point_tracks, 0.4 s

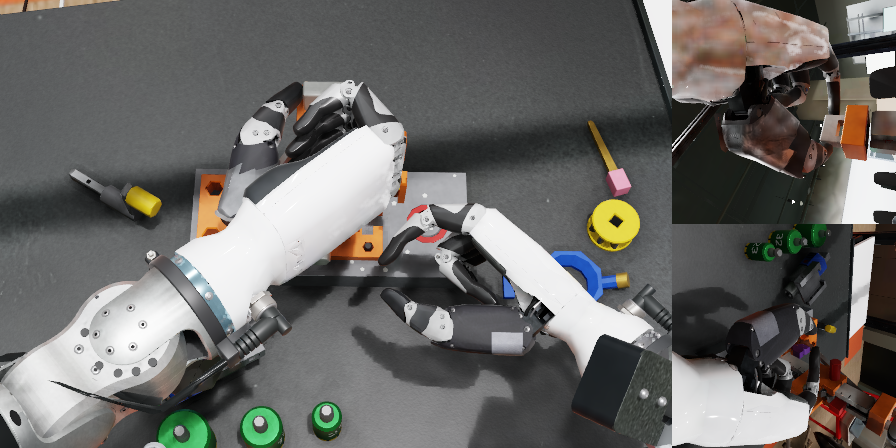R 34 37 659, -97 11 22, -5 -97 23, 17, tips 11 89 181, 0 121 181, -11 82 116, -28 85 117, -46 87 119. L -7 -83 613, 0 -83 56, -100 -1 -1, 27, tips 6 -80 184, -4 -125 180, -16 -83 118, -33 -83 117, -51 -87 118. Camera 769, 0 -39 -92
0: (565.5, 260.9, 0.632)
1: (388.0, 305.0, 0.654)
2: (384.5, 251.2, 0.663)
3: (0.011, 0.089, 0.181)
4: (0.000, 0.121, 0.181)
5: (-0.011, 0.082, 0.116)
6: (-0.028, 0.085, 0.117)
7: (-0.046, 0.087, 0.119)
10: (324.1, 252.2, 0.546)
11: (288.5, 92.8, 0.613)
12: (362.1, 93.3, 0.613)
13: (0.006, -0.080, 0.184)
14: (-0.004, -0.125, 0.180)
15: (-0.016, -0.083, 0.118)
16: (-0.033, -0.083, 0.117)
17: (-0.051, -0.087, 0.118)

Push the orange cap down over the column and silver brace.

0: (565.3, 260.9, 0.632)
1: (388.0, 308.4, 0.654)
2: (384.1, 247.7, 0.664)
4: (0.000, 0.120, 0.181)
10: (322.3, 253.2, 0.551)
11: (309.4, 94.7, 0.617)
12: (340.5, 95.1, 0.618)
